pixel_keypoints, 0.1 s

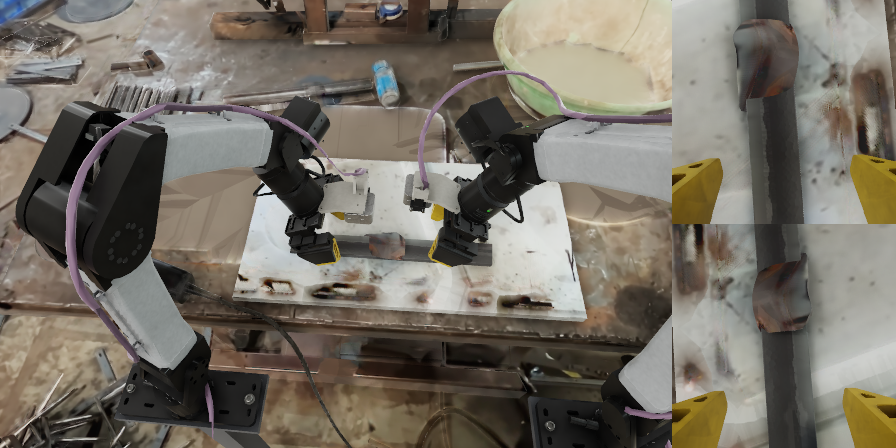R 160 16 746, -42 47 77, 16 -80 58, 69. L 2 17 767, 50 56 66, -17 81 -57, 77. Camera 703, -7 -57 -82

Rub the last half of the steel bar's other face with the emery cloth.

R676459493617554489617479491 L479440483512547490518469494
